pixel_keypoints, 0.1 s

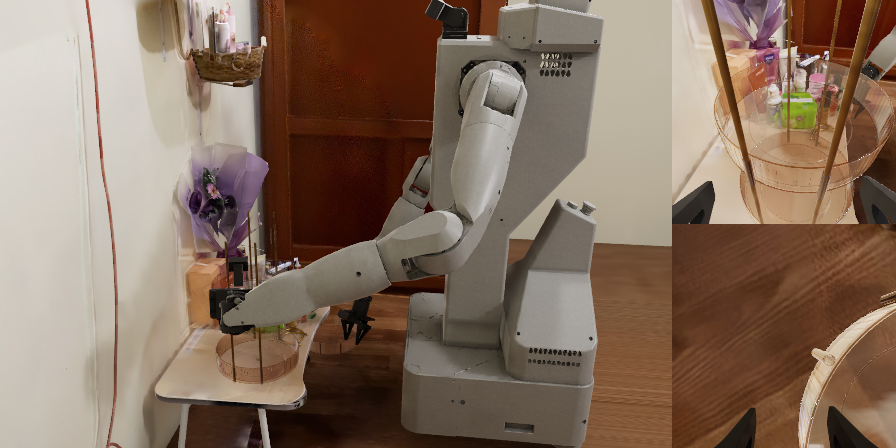R 57 404 2336, -25 97 4, -79 -23 57, 44. L -218 172 1554, -7 -6 100, 100 -3 7, 89. Camera 1233, 0 -94 -34

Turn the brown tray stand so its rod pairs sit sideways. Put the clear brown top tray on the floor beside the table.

R526609501525664501509653504 L404625501432609501383612501
